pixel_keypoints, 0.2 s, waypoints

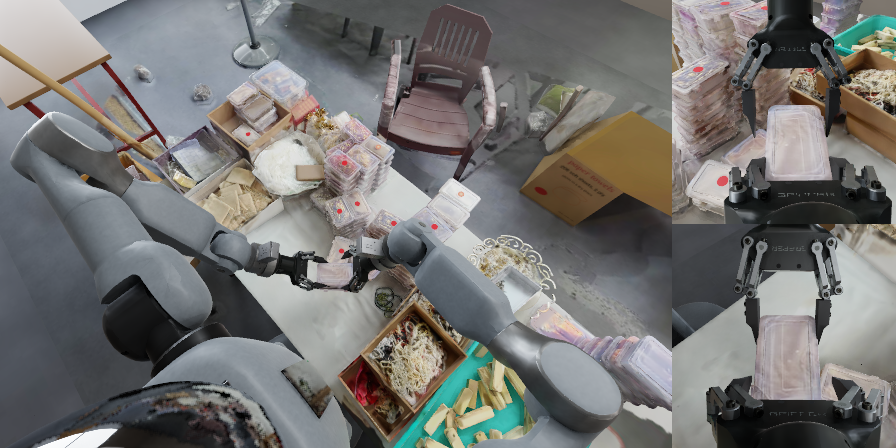R 17 145 910, -50 35 79, 2 -91 41, 87. L -23 148 905, 79 27 56, -2 91 -41, 65. Camera 1067, 0 -42 -91

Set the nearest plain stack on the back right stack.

R529559500506603498506546502 L457564500492594503492558497
